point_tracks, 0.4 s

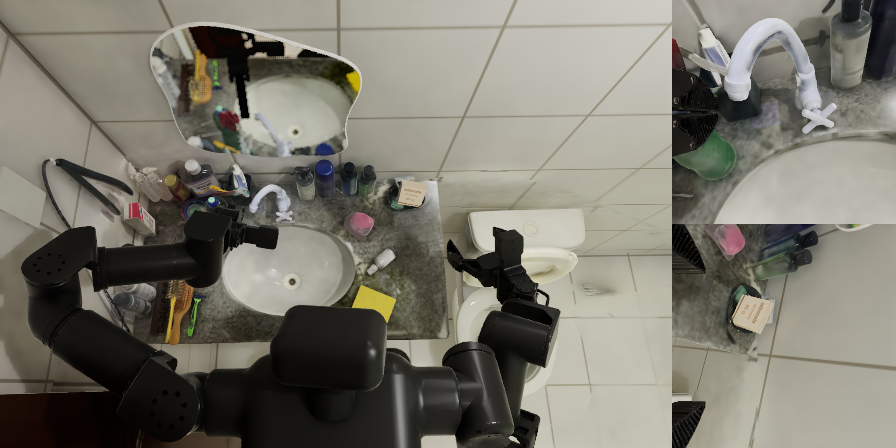R 325 26 1141, -21 -54 82, 96 -27 7, 105. L -259 -28 1246, 0 -21 98, -19 96 21, 0. Camera 1318, -1 -33 -94
0: (493.7, 264.6, 1.044)
1: (445.4, 241.7, 1.137)
2: (493.7, 227.6, 1.146)
10: (228.7, 223.0, 1.128)
11: (238.0, 217.2, 1.248)
12: (239.2, 210.0, 1.243)

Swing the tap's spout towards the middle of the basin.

10: (243.3, 220.6, 1.120)
11: (251.3, 214.7, 1.239)
12: (252.4, 207.4, 1.235)
